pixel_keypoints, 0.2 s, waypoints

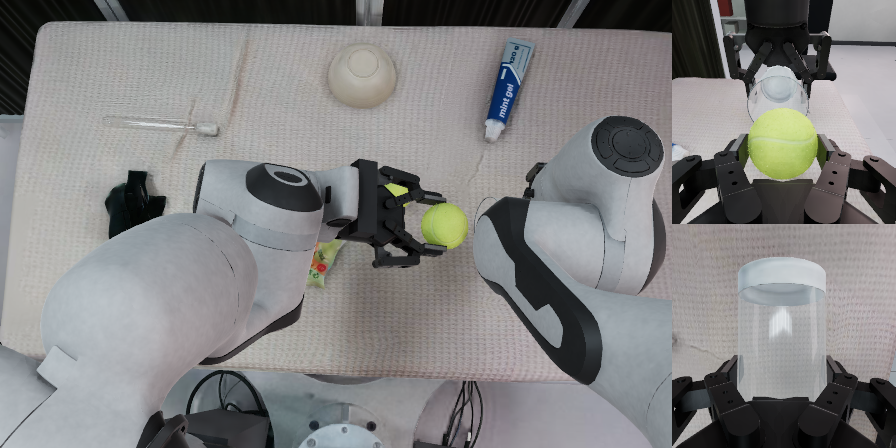R 276 7 965, -1 25 97, -3 97 -25, 71. L 136 1 931, 91 13 39, -3 97 -25, 58. Camera 1090, 0 -23 -97

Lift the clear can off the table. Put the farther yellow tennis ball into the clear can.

R719472497692479492693531503 L532475496612512492613471481
